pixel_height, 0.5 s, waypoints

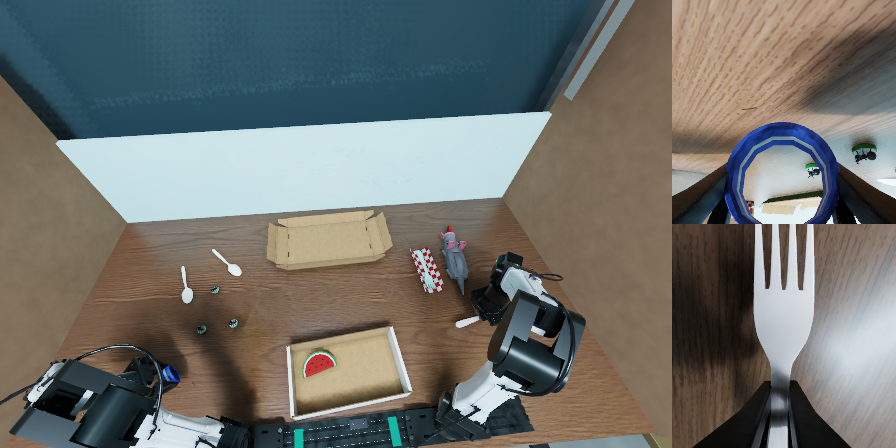R 420 825 327, 8 100 0, 26 -2 -97, 9. L -457 808 167, 45 82 36, -65 2 76, 52. Camera 872, -2 76 65, 100 2 0

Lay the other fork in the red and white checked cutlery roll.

R485306099500488500491 L169376064500500500458
